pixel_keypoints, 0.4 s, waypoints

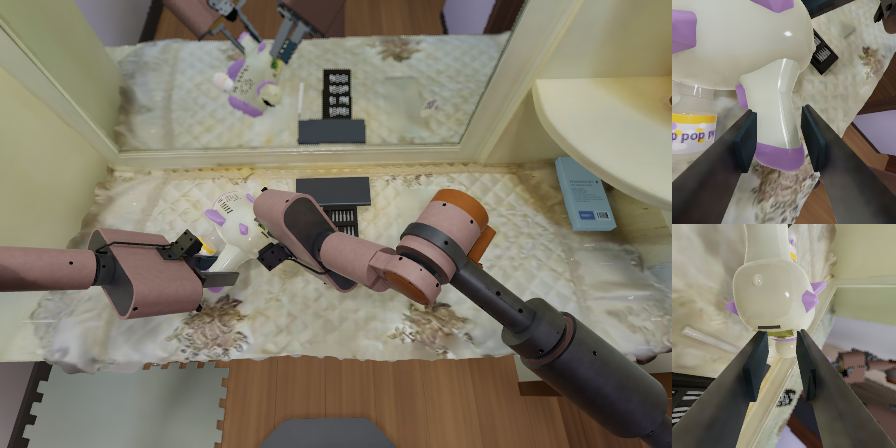R -101 0 539, -57 -17 80, -52 -68 -51, 23. L -172 71 537, 58 12 81, 68 48 -55, 33. Camera 591, -1 -43 -90

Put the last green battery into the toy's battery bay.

R485515502451505500435479504 L307569500394582506381559495
